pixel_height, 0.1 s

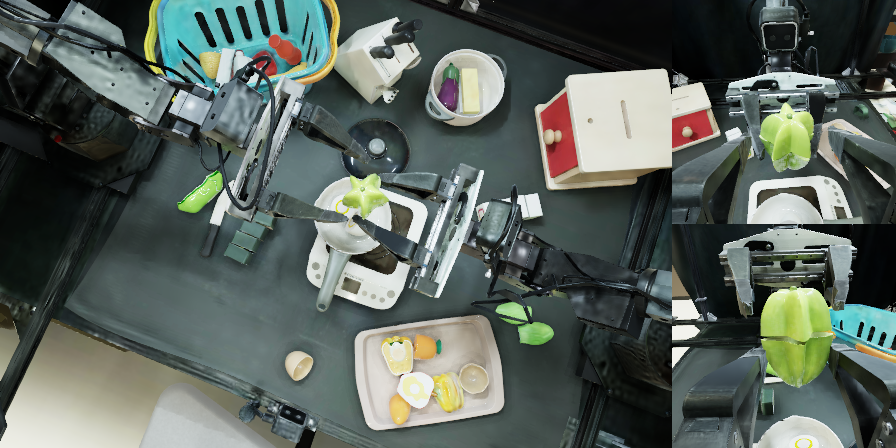R 42 478 98, -93 -7 37, 37 0 93, 42. L 16 446 106, 92 10 -37, -37 0 -93, 60. Camera 706, 1 99 15, 100 -1 0

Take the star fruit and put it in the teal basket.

R370200227500500500458 L363190265500500498501
